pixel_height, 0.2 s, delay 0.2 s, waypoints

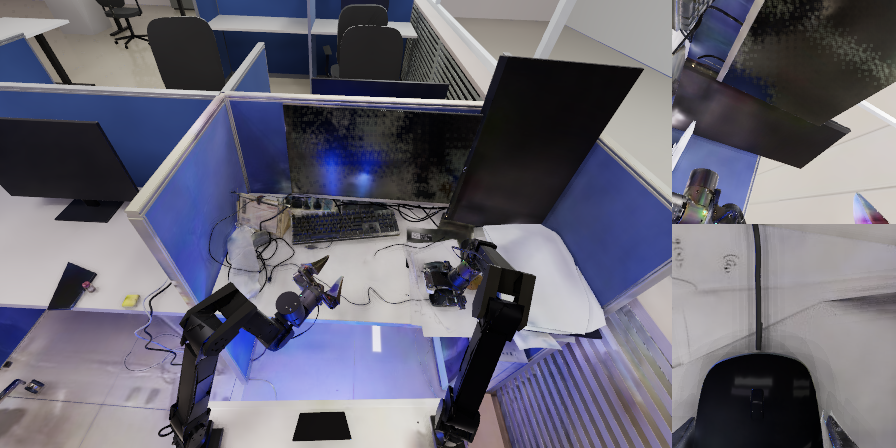R 374 859 497, -22 97 1, 1 -1 100, 59. L 12 719 501, 58 -12 80, -48 -85 22, 87. Camera 893, 2 72 69, 100 -3 0

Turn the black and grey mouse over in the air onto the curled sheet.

R443298032497500499476 L334269173500500500501
